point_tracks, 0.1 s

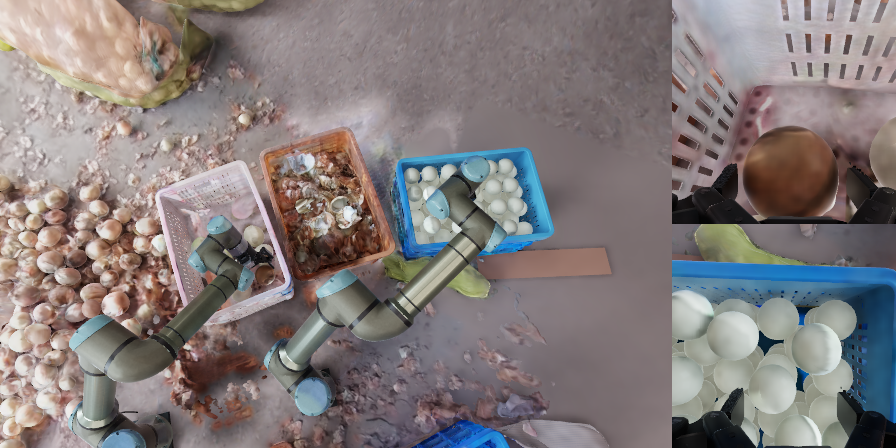R 384 -59 1372, 0 30 95, -99 12 -3, 76. L -290 195 1567, 37 62 69, -83 55 -5, 88. Camera 1612, 1 -31 -95
0: (456.5, 194.2, 1.257)
1: (460.1, 205.5, 1.373)
2: (433.0, 208.7, 1.370)
10: (246.9, 256.0, 1.484)
11: (251.5, 280.7, 1.564)
12: (274.3, 265.6, 1.569)

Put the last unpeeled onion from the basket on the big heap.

0: (456.6, 194.2, 1.257)
1: (460.1, 205.5, 1.373)
2: (433.0, 208.7, 1.370)
10: (248.3, 257.4, 1.491)
11: (252.7, 282.0, 1.571)
12: (275.4, 267.0, 1.576)
